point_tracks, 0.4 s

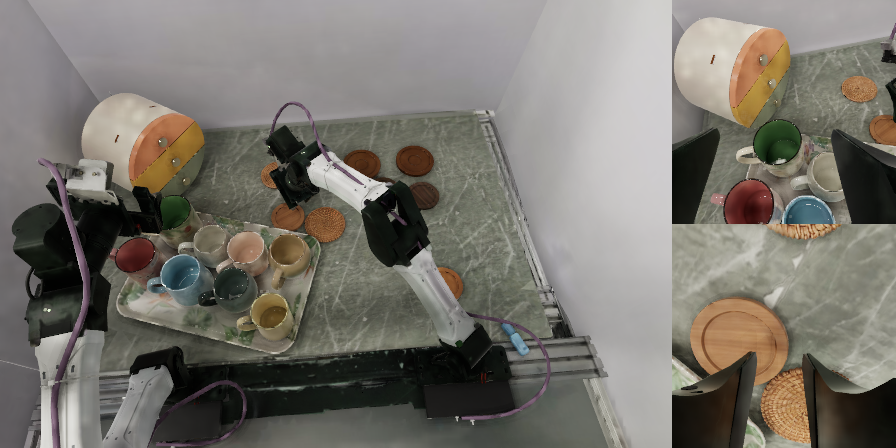R -103 -65 1039, -26 14 95, 82 -49 30, 37. L -371 -56 697, 2 -79 61, 99 9 9, 92. Camera 909, -2 -50 -87
0: (306.1, 189.7, 0.924)
1: (288.4, 204.8, 1.030)
2: (306.5, 194.9, 1.047)
10: (103.2, 248.1, 0.623)
11: (161.3, 195.9, 0.702)
12: (96.5, 189.6, 0.692)

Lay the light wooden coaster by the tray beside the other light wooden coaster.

0: (307.4, 195.8, 0.943)
1: (290.4, 211.1, 1.049)
2: (307.8, 201.3, 1.066)
10: (103.2, 248.2, 0.623)
11: (161.3, 195.9, 0.701)
12: (96.5, 189.6, 0.692)
